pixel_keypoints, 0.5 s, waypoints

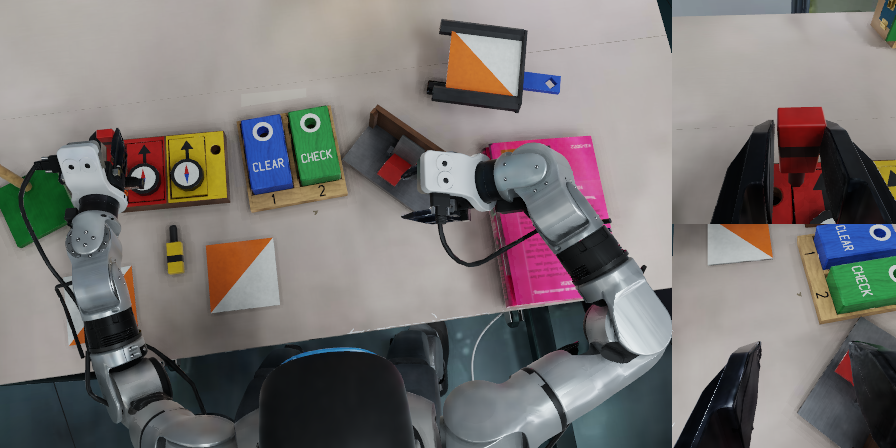R 93 -34 807, -76 11 64, 2 -98 20, 47. L -311 -122 865, -7 -88 47, 100 -8 1, 22. Camera 921, 0 -23 -97

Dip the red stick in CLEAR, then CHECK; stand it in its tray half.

R658437500573501499572421501 L257487512274373511254376511
